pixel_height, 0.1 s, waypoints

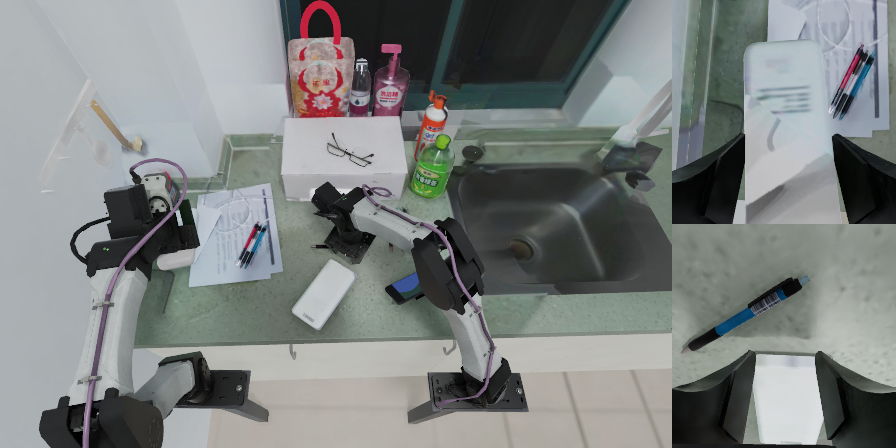R 26 884 445, 10 97 22, 84 3 -55, 52. L -353 708 403, -10 70 71, 99 -1 15, 73. Camera 920, 0 85 52, 100 0 0

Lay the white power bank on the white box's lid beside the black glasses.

R348258025499501495499 L173223244514505503485
